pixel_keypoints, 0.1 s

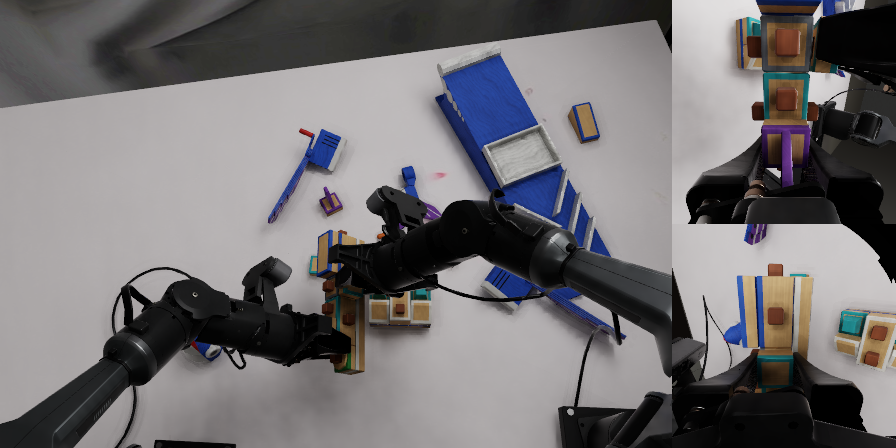R 24 79 728, -57 32 76, 82 28 50, 31. L -3 162 707, 81 28 51, 58 -35 -73, 31. Camera 843, -10 -41 -91

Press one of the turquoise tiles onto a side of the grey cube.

R576550504511585512523590491 L421655486507677499499680469
